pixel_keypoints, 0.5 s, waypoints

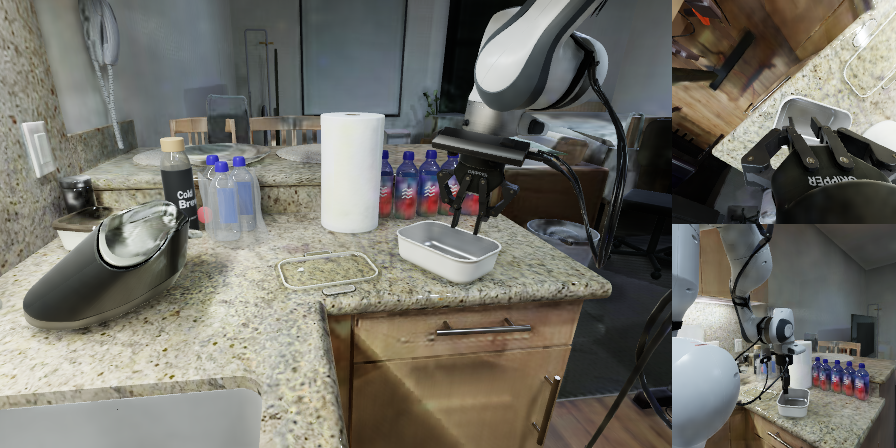R 240 0 690, -8 90 42, -84 -29 47, 36. Camera 360, 1 -93 -36

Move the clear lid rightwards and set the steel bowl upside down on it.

R578401560585493569560493524
